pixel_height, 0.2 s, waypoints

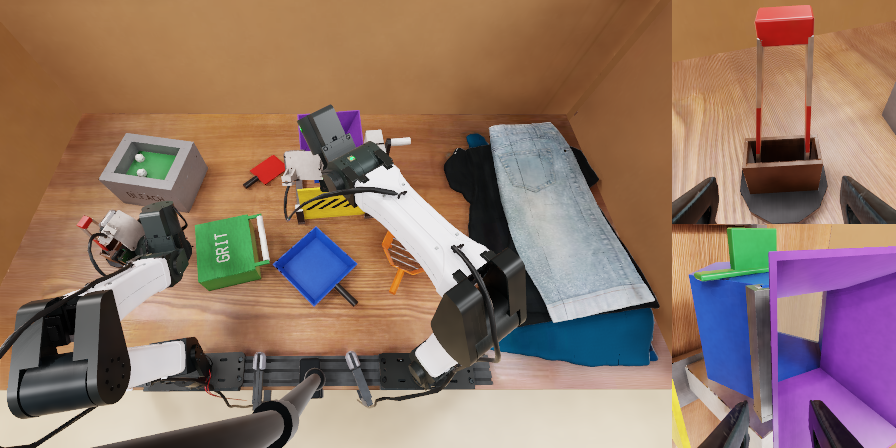R -5 564 448, -7 71 70, -8 -70 71, 29. L -480 689 311, -89 37 28, 31 3 95, 59. Camera 805, 0 89 46, 100 0 0

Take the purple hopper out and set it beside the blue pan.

R333160234499499501499 L123242115500500500501
